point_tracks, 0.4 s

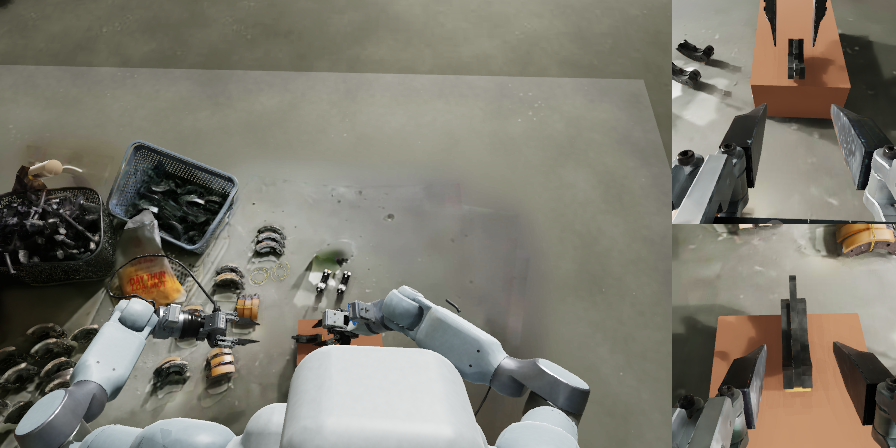R -54 291 1356, -70 34 63, -3 -89 45, 46. L -204 275 1315, 88 19 43, 3 89 -45, 42. Camera 1442, -1 -45 -89
0: (348.3, 325.9, 1.280)
1: (315.5, 348.3, 1.341)
2: (315.3, 323.4, 1.371)
10: (208.6, 327.8, 1.263)
11: (254.9, 344.9, 1.301)
12: (255.9, 320.8, 1.329)

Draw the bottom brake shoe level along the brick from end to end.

0: (342.2, 328.7, 1.295)
1: (310.1, 350.9, 1.356)
2: (310.0, 326.2, 1.386)
10: (208.6, 327.8, 1.263)
11: (254.9, 345.0, 1.301)
12: (255.9, 320.7, 1.329)
